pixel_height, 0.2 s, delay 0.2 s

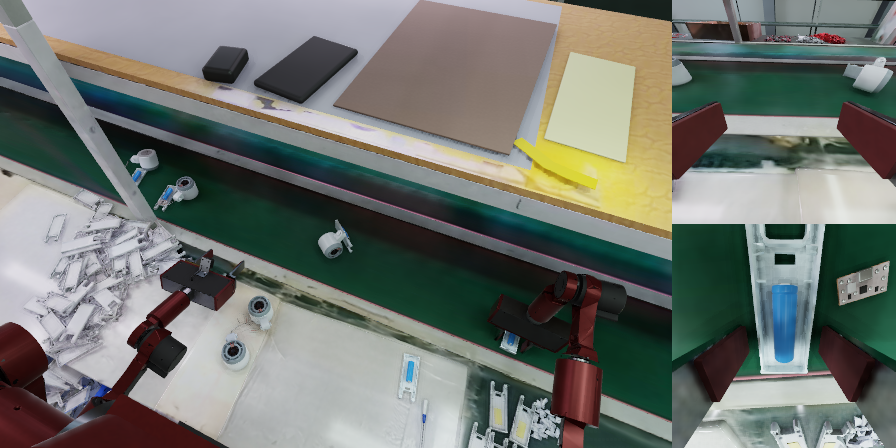R 442 949 356, 0 100 0, 87 0 -48, 58. L -296 873 545, 36 37 85, 92 -2 -38, 92. Camera 952, 0 79 61, 100 0 0

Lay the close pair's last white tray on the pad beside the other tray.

R511341003500500500469 L225261078500500500500
